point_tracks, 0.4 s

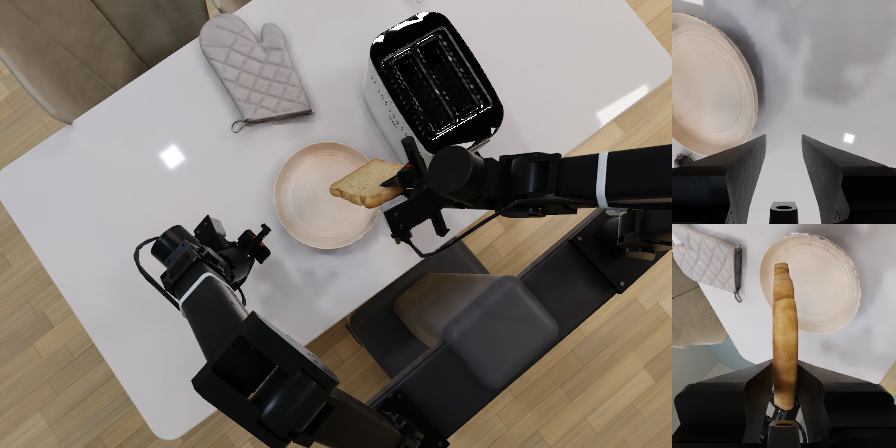R 87 -58 742, -66 -5 75, 40 82 41, 15. L -151 58 859, 26 -13 96, -67 68 28, 31. Camera 977, 0 -9 -100
0: (451.2, 188.1, 0.652)
1: (385.0, 179.1, 0.734)
2: (392.6, 197.6, 0.749)
10: (225.3, 269.0, 0.744)
11: (248.3, 263.4, 0.866)
12: (265.2, 245.4, 0.852)

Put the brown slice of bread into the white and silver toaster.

0: (457.9, 173.1, 0.601)
1: (396.4, 166.2, 0.697)
2: (398.2, 179.0, 0.702)
10: (223.5, 270.0, 0.739)
11: (246.8, 264.3, 0.861)
12: (264.3, 246.2, 0.846)
